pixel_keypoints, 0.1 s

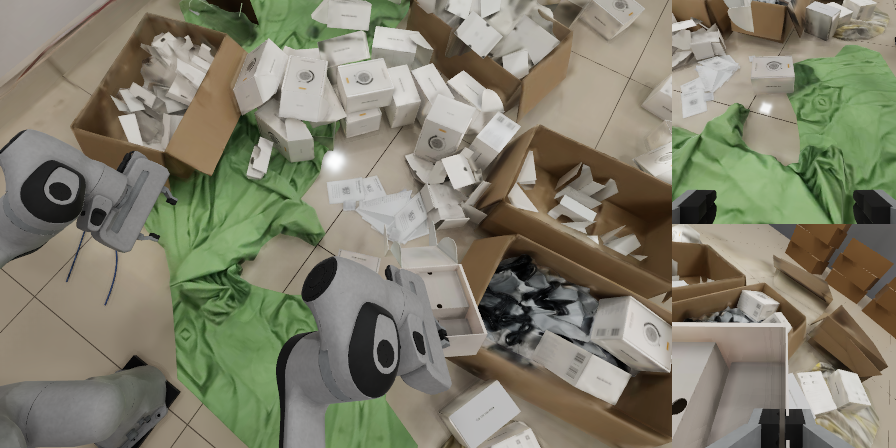R 183 197 621, 73 44 52, 6 72 -69, 3. L -389 -13 799, 54 43 72, -28 90 -33, 78. Camera 1092, 1 -33 -94

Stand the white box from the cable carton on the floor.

R544644497591668490594683494 L275452500317523499338461502
